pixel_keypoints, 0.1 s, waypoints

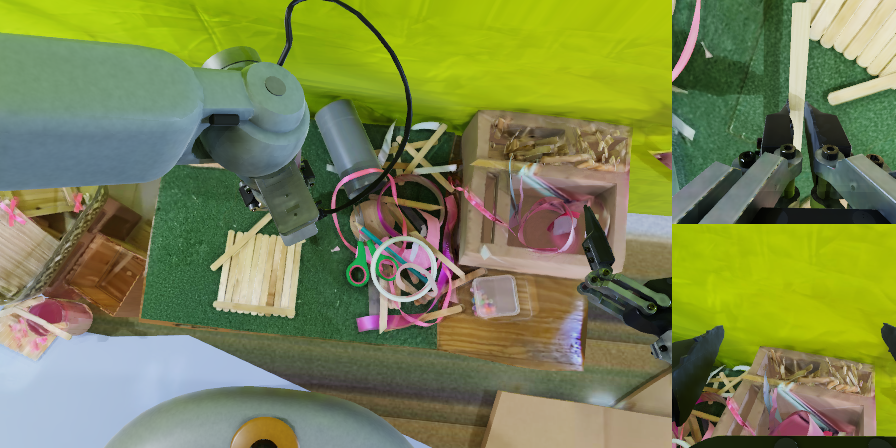R 277 -21 487, -13 -88 45, 99 -12 5, 92. L -71 -28 752, 0 21 98, -91 40 -8, 9. Camera 757, 0 -21 -98

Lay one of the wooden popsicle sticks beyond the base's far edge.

L443417508445460507459451506
